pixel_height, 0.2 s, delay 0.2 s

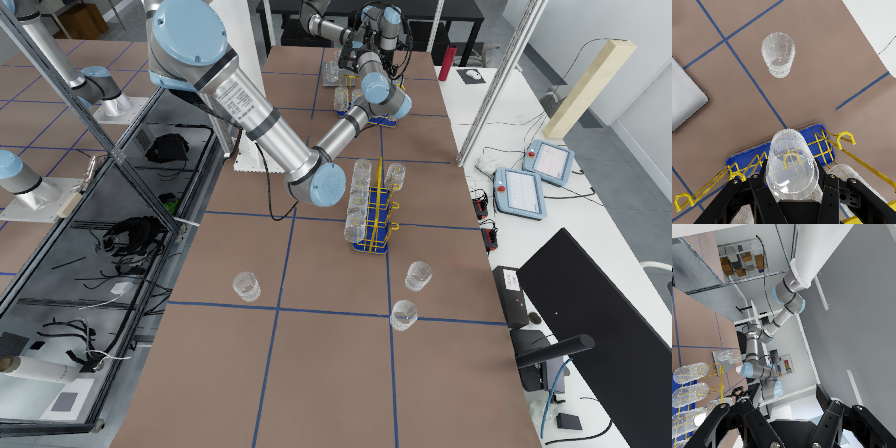R 97 442 1107, -10 -7 99, 29 -96 -4, 88. L 265 820 1524, 0 100 0, 78 0 -62, 71. Camera 1004, 1 82 57, 100 -1 0

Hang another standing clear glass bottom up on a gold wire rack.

R359039545497506509499 L382085160500500500470
